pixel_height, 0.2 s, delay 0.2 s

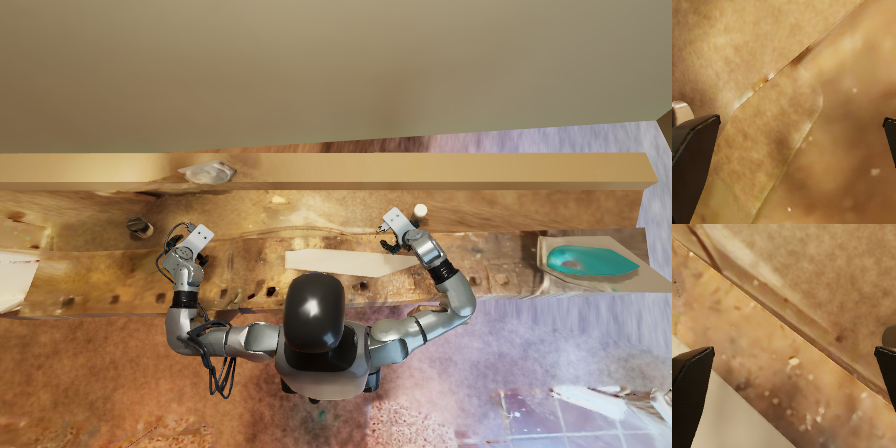R 160 978 356, -27 85 45, 79 -7 61, 81. L -428 983 316, -14 86 48, 72 43 -55, 81. Camera 1045, -1 93 37, 100 1 0

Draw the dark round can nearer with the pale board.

R389237066497484497501 L214241059499514485501
